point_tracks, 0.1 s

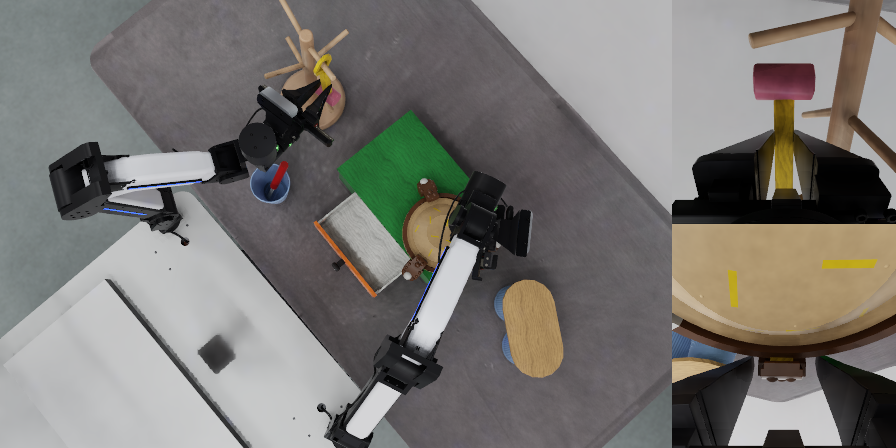R 305 34 1146, 47 20 86, 18 -98 13, 54. L -25 -255 1086, 64 -75 16, -77 -62 15, 17. Camera 1286, 0 -11 -99
0: (475.0, 229.6, 1.042)
1: (488.2, 259.9, 1.141)
2: (493.8, 222.9, 1.150)
10: (280.4, 133.8, 1.067)
11: (315.2, 81.3, 1.089)
12: (330.2, 92.9, 1.083)

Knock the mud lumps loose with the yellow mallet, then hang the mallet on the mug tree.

0: (475.0, 229.6, 1.042)
1: (488.3, 259.9, 1.141)
2: (493.8, 222.8, 1.150)
10: (278.9, 132.5, 1.071)
11: (317.2, 83.0, 1.092)
12: (325.4, 89.5, 1.089)
